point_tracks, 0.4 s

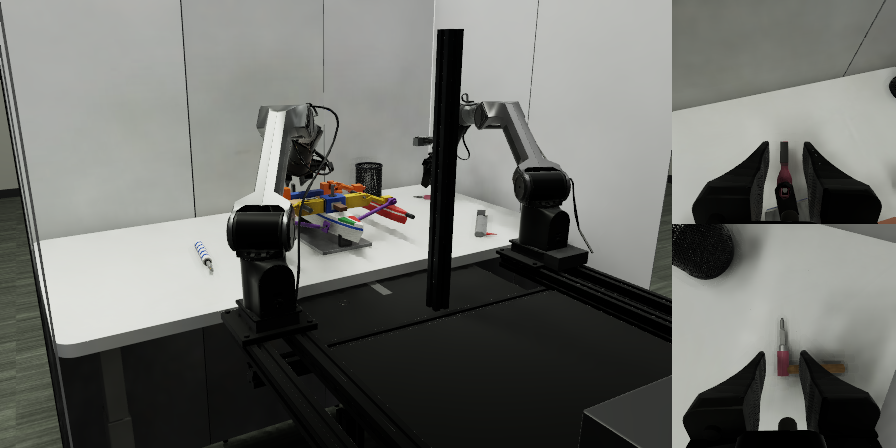R 277 -125 1757, -34 82 46, 66 -14 74, 28. L -111 -113 1554, -19 46 87, 96 -8 25, 28. Camera 453, -1 -96 -29
0: (446.0, 146.6, 1.702)
1: (424.4, 182.9, 1.739)
2: (433.3, 181.4, 1.775)
10: (300.3, 155.8, 1.450)
11: (302.9, 180.6, 1.560)
12: (284.9, 181.7, 1.548)

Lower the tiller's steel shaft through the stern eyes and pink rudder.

0: (445.4, 147.2, 1.701)
1: (424.4, 183.7, 1.740)
2: (433.1, 181.9, 1.775)
10: (299.8, 154.8, 1.449)
11: (302.7, 179.3, 1.560)
12: (284.4, 180.5, 1.548)
